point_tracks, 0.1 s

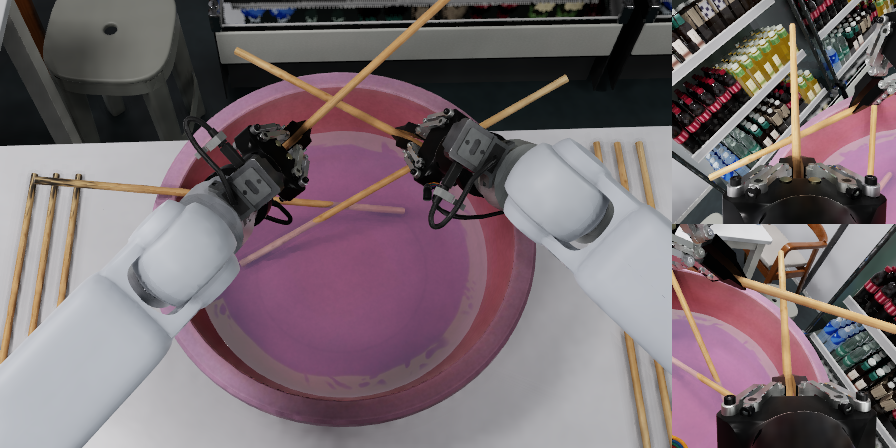R 77 -111 1091, -43 -26 87, 48 -88 -3, 9. L -38 -115 1054, 34 -47 81, 67 73 15, 9. Camera 1150, 0 -45 -89
0: (450.9, 152.6, 0.988)
1: (392.7, 144.1, 1.092)
2: (403.9, 123.7, 1.091)
10: (263.8, 170.2, 0.957)
11: (312.5, 136.6, 1.056)
12: (296.3, 118.5, 1.052)

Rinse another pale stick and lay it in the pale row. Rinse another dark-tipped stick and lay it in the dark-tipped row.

0: (429.2, 125.5, 0.981)
1: (376.0, 105.0, 1.082)
2: (387.3, 93.1, 1.082)
10: (275.2, 158.3, 0.955)
11: (316.5, 112.2, 1.049)
12: (302.7, 102.4, 1.047)
